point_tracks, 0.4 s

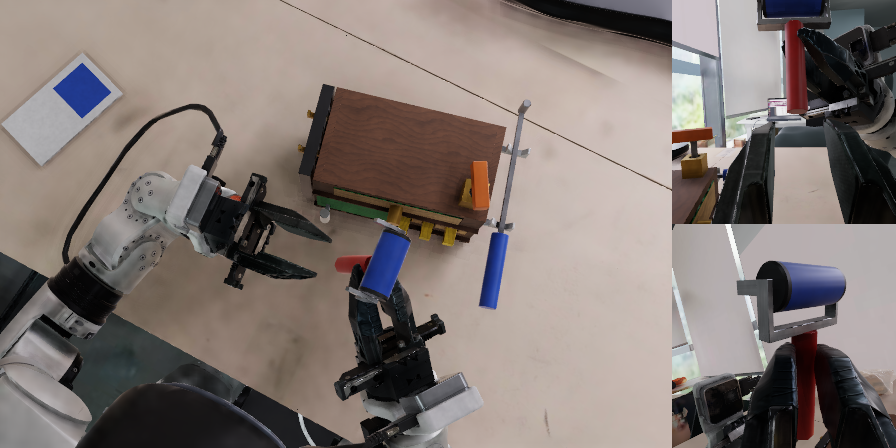R 26 40 594, -25 -92 -32, 88 -35 33, 13. L -22 25 655, 84 26 -48, -39 90 -18, 26. Camera 832, 0 -19 -98
0: (405.2, 408.8, 0.632)
1: (351.1, 284.8, 0.588)
2: (388.7, 268.4, 0.599)
10: (202.7, 216.3, 0.713)
11: (299.3, 278.8, 0.651)
12: (321.1, 228.5, 0.659)

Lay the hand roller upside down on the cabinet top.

0: (417.7, 387.0, 0.628)
1: (340.0, 266.3, 0.600)
2: (362.1, 253.4, 0.603)
10: (158.5, 212.6, 0.715)
11: (273.9, 247.8, 0.670)
12: (283.6, 196.7, 0.682)
